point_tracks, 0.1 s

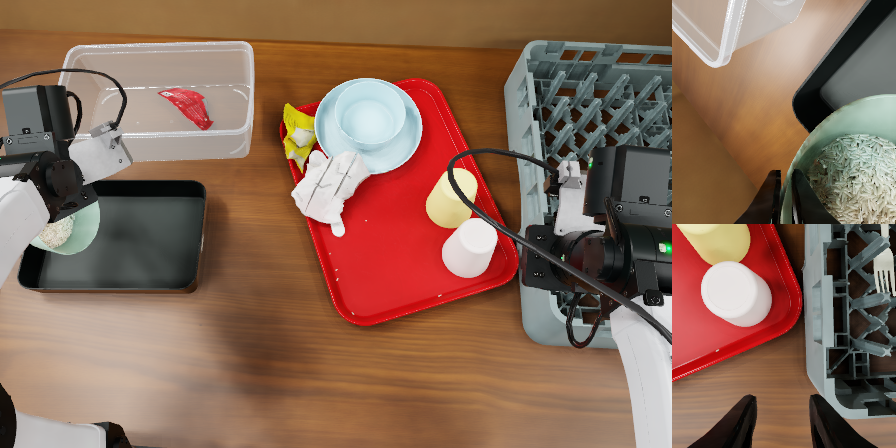R 252 42 648, 5 5 100, 99 11 -6, 28. L -399 -68 764, -46 -9 88, 40 87 30, 7. Camera 817, 0 -41 -91
0: (588.3, 260.2, 0.528)
1: (526.7, 256.7, 0.649)
2: (567.5, 261.2, 0.647)
10: (53.2, 177.5, 0.658)
11: (58.1, 184.4, 0.768)
12: (47.3, 167.1, 0.760)

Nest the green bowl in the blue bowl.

0: (588.1, 260.0, 0.528)
1: (526.5, 256.5, 0.649)
2: (567.6, 261.0, 0.646)
10: (73.5, 189.8, 0.665)
11: (47.2, 188.8, 0.755)
12: (40.5, 174.6, 0.747)
